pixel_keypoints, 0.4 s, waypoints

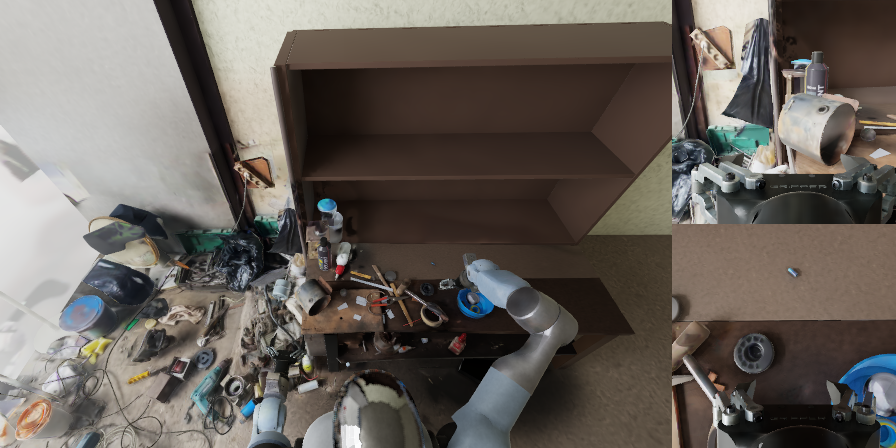R 489 281 1327, -7 38 92, 100 2 7, 79. L -176 424 1179, 9 -56 83, 100 7 -6, 103. Camera 1283, 0 -66 -75

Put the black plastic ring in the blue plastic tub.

R603587521581593524606594518
